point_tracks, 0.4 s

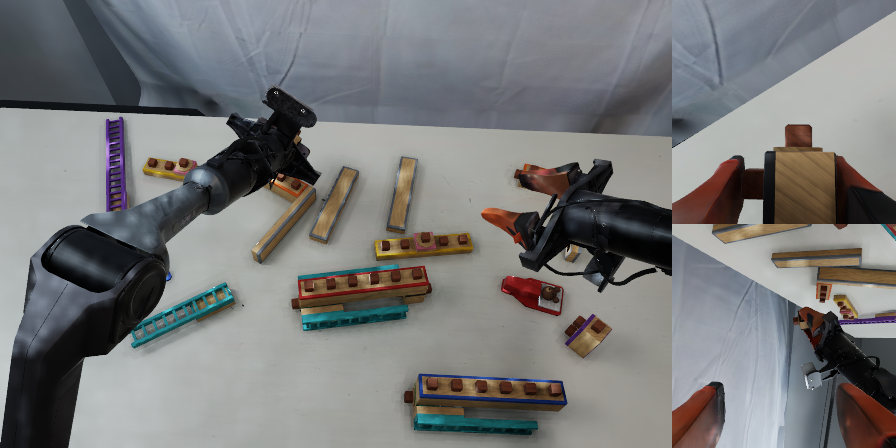R 219 -29 648, -61 -26 75, -66 68 -31, 56. L -85 -138 885, 14 -30 94, 82 57 6, 42. Camera 758, 0 -55 -83
0: (612.6, 225.8, 0.558)
1: (531.4, 180.4, 0.660)
2: (496.8, 221.6, 0.636)
10: (266.4, 153.7, 0.772)
11: (300.6, 152.2, 0.887)
12: (270.0, 130.6, 0.883)

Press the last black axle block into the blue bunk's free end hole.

0: (609.0, 217.0, 0.568)
1: (533.2, 169.8, 0.669)
2: (495.5, 207.9, 0.645)
10: (302.3, 152.1, 0.745)
11: (340.0, 136.4, 0.846)
12: (334.4, 125.1, 0.842)
